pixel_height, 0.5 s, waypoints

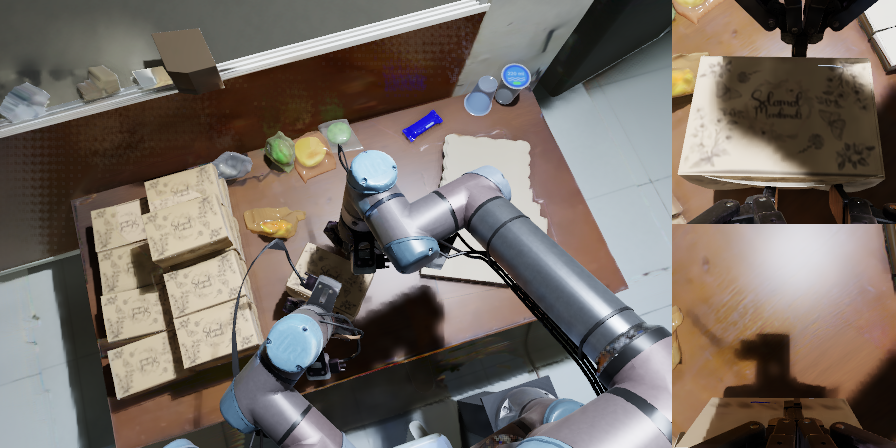R 29 1010 246, -10 98 -20, 91 0 -43, 0. L -24 1015 126, 12 96 26, 91 0 -42, 45. Camera 1146, 0 95 30, 100 0 0

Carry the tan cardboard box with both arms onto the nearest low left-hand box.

R342245224501500500500 L314308220500500499500
